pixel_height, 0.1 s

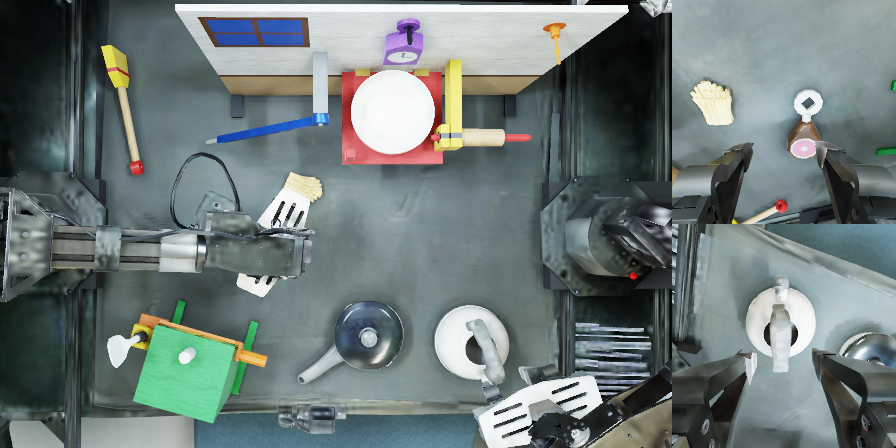R 259 696 -208, -2 100 0, -95 -2 -31, 46. L -86 780 -5, -23 97 10, -43 -1 -90, 63. Camera 868, 2 100 2, 100 -2 0

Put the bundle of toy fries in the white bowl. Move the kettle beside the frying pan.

R508382168501498498501 L270234086501498501501
